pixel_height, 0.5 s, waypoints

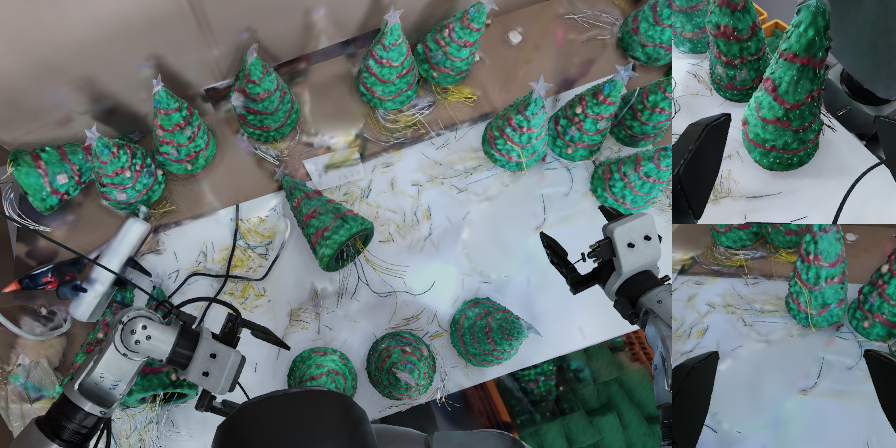R 311 686 154, -33 53 78, 92 -1 39, 81. L -84 707 -38, 82 46 -34, -38 -1 -93, 81. Camera 855, 0 97 22, 100 0 0

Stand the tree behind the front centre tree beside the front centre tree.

R557155154501543502501 L269380148500500500501
